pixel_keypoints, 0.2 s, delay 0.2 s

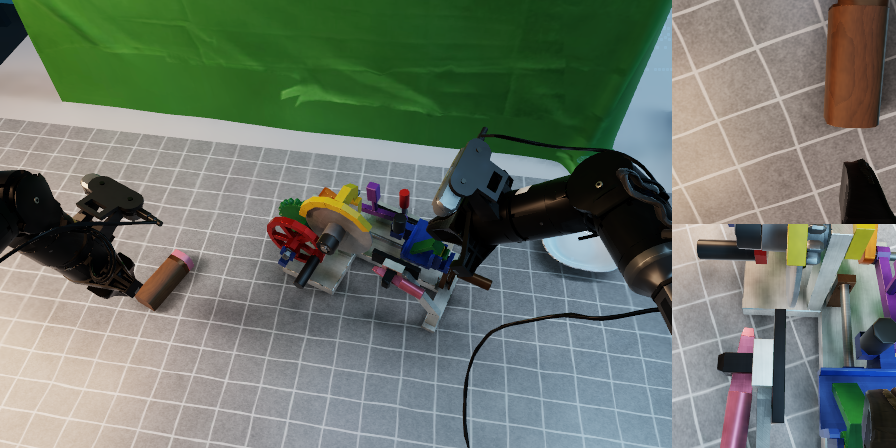R 133 5 621, -55 13 83, 47 -77 43, 0. L -287 74 636, 8 44 89, 86 42 -28, 22. Camera 661, 0 -58 -82

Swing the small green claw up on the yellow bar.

R664481515588519516594502516 L232529500297595499272572501
